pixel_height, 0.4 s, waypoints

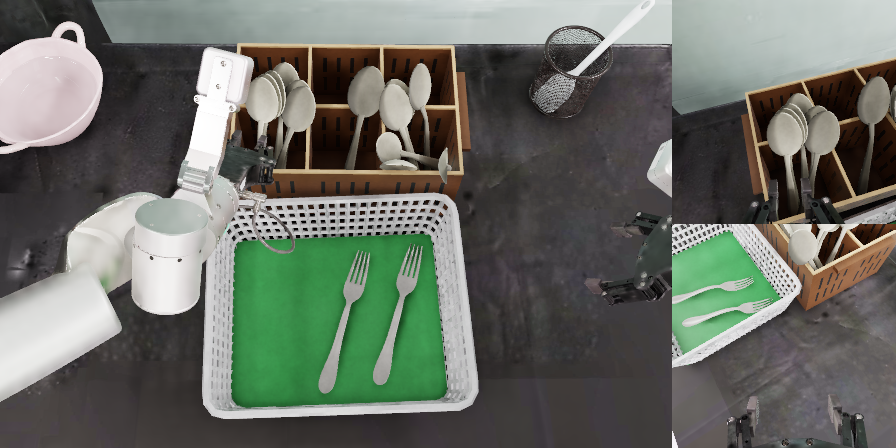R 290 711 283, -56 76 32, 49 0 87, 66. L -106 715 426, 15 59 80, 97 5 -22, 23. Camera 873, -1 91 41, 100 1 0

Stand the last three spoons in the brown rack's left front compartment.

R614258162500500500501 L212167167491520506521
